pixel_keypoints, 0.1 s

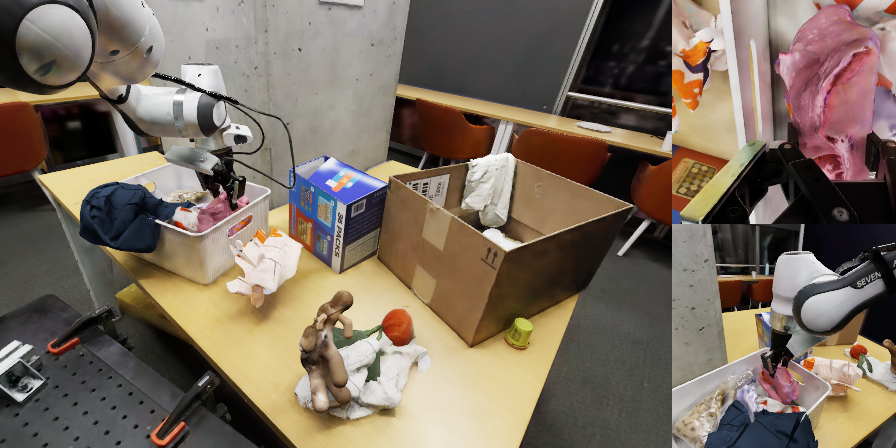R -293 -54 928, -3 81 58, -90 -28 34, 49. Camera 606, 7 -86 -51

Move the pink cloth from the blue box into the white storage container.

R384410507397473515388469500
